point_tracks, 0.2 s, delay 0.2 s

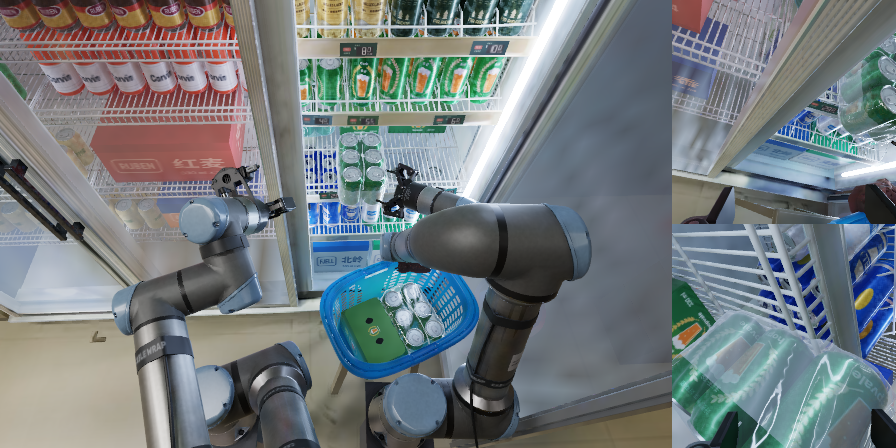R 137 -113 1175, -60 -30 74, -29 95 15, 88. L -149 -24 932, 20 -6 98, 91 -35 -21, 87. Camera 984, 2 -54 -84
0: (412.8, 195.8, 1.086)
1: (388.0, 168.1, 1.167)
2: (376.8, 203.1, 1.183)
10: (250.9, 215.7, 0.815)
11: (292.5, 205.7, 0.921)
12: (252.1, 221.9, 0.943)

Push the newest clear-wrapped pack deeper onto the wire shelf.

0: (399.4, 187.6, 1.096)
1: (375.2, 161.0, 1.177)
2: (364.7, 196.0, 1.192)
10: (250.8, 215.7, 0.814)
11: (292.4, 205.7, 0.921)
12: (252.0, 221.9, 0.943)
